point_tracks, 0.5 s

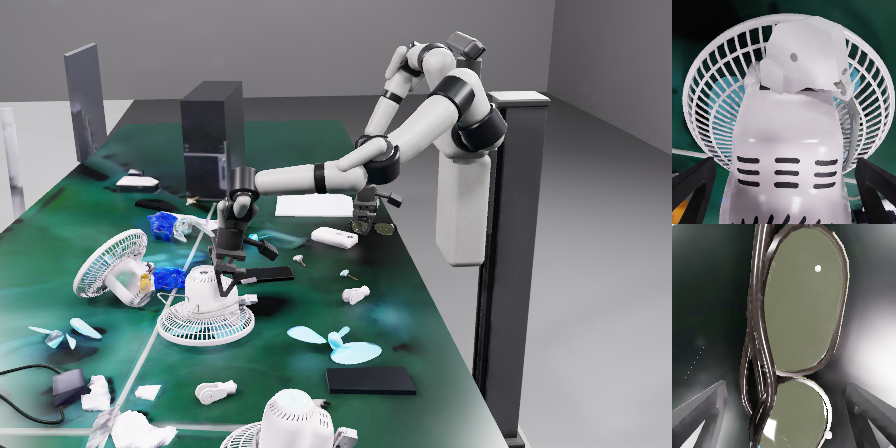R 91 10 2339, 2 94 34, -16 34 -93, 73. L -253 132 1713, -21 93 29, 25 34 -91, 89. Camera 824, 0 -94 -34
0: (366.0, 189.5, 2.298)
1: (368.0, 222.2, 2.382)
2: (364.1, 232.7, 2.296)
10: (231.1, 233.0, 1.678)
11: (224.8, 293.6, 1.663)
12: (219.2, 273.5, 1.762)

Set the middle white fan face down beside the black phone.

0: (366.0, 189.6, 2.298)
1: (367.8, 223.0, 2.375)
2: (364.5, 231.9, 2.302)
10: (231.5, 233.5, 1.677)
11: (224.1, 290.2, 1.681)
12: (220.6, 277.9, 1.743)
